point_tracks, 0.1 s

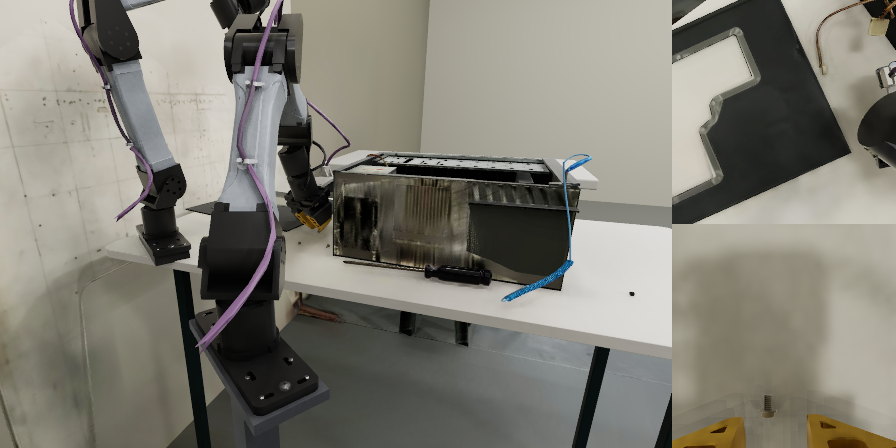R -42 1 889, 27 82 51, 73 17 -66, 20. L -162 -318 893, 39 76 52, 55 26 -79, 93. Camera 289, 0 -95 -30
0: (300.9, 178.7, 0.828)
1: (311.6, 223.1, 0.902)
2: (323.6, 226.1, 0.876)
10: (238.8, 33.2, 0.830)
11: (276.4, 85.5, 0.848)
12: (256.2, 86.6, 0.938)

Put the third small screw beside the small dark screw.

0: (303.0, 182.7, 0.837)
1: (313.6, 226.4, 0.910)
2: (325.8, 229.4, 0.883)
10: (238.8, 33.1, 0.830)
11: (276.3, 85.5, 0.848)
12: (256.2, 86.6, 0.937)
